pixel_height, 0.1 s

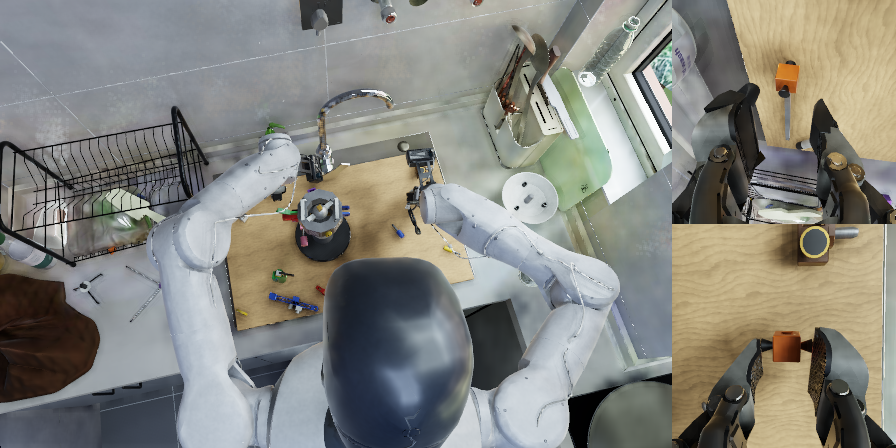R 213 1180 491, -6 87 50, 99 0 12, 33. L -179 1162 497, -16 98 15, 16 18 -97, 32. Camera 1243, -1 95 32, 100 1 0

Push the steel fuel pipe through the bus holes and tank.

R421192063500500500467 L274191055489501499499
